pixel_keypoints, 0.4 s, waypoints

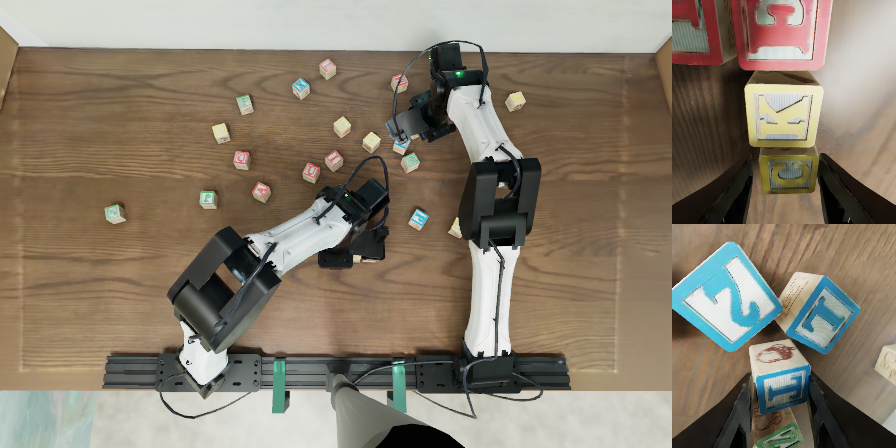R 192 -226 996, -13 6 99, -43 -91 -1, 33. L -4 62 907, -6 33 94, 0 94 -33, 43. Camera 909, 1 -30 -95

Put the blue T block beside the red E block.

R606318450589352458583328455 L498513450499560460499511458
